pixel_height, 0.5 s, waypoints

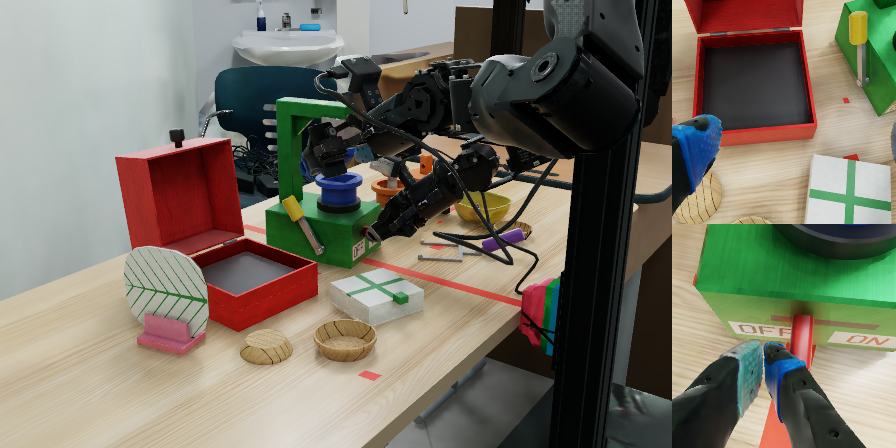R 52 419 1090, -72 64 29, 38 1 93, 0. L -5 253 916, -58 51 64, 74 0 67, 83. Camera 470, 0 34 94, 100 1 0

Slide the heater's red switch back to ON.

R378233050499501500500 L334160219501500500501
